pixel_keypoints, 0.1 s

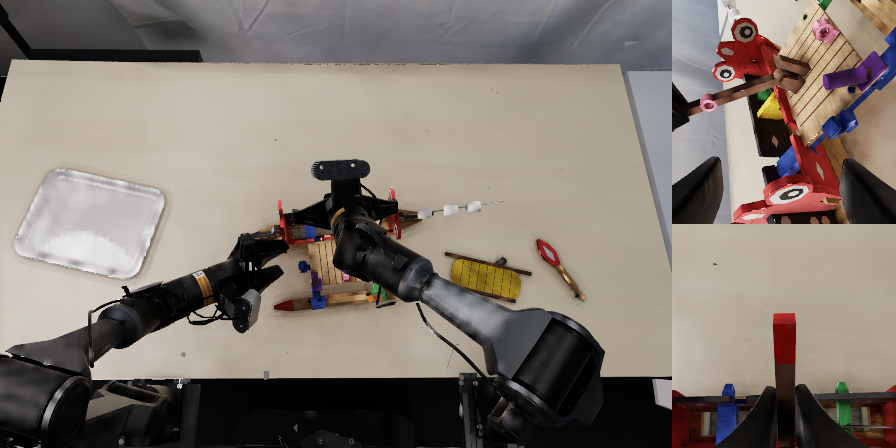R 6 -44 828, -10 -33 94, 99 -11 7, 9. L -100 62 838, 78 -29 56, -22 70 68, 60. Camera 933, 2 -34 -94

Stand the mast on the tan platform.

R515517477500476479514474479 L378591500439577502445529498
